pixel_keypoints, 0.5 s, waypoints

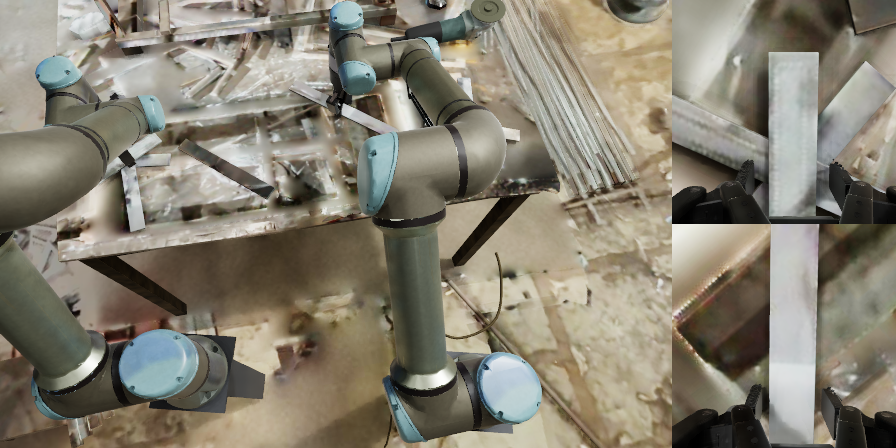R 19 -332 1226, -1 39 92, -51 79 -34, 51. L -559 -180 1143, -1 38 92, 68 68 -27, 64. Camera 1017, 1 -39 -92

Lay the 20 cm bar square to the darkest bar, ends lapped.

R522262454527294461511327456 L268360500297411503283388498
